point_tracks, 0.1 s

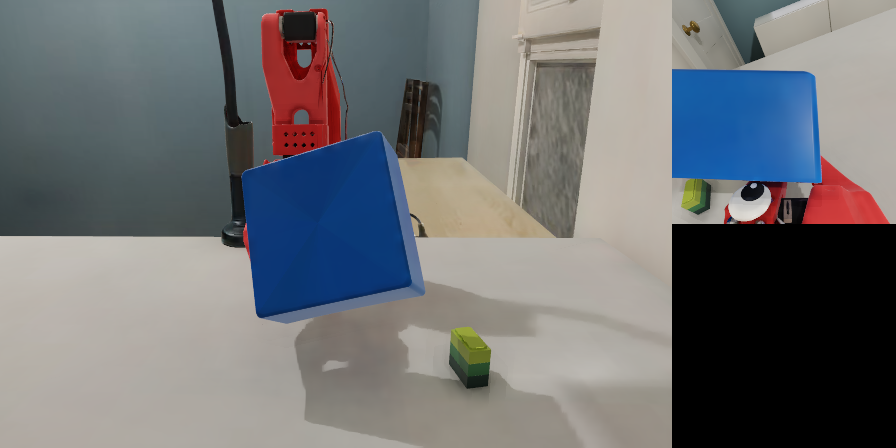R -32 41 375, -4 61 -79, -94 25 24, 3. Camera 215, -1 -96 -30
0: (305.9, 188.9, 0.470)
1: (305.8, 276.8, 0.372)
2: (277.2, 283.8, 0.377)

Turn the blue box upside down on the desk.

0: (294.1, 199.2, 0.475)
1: (280.9, 290.6, 0.378)
2: (255.8, 294.2, 0.383)
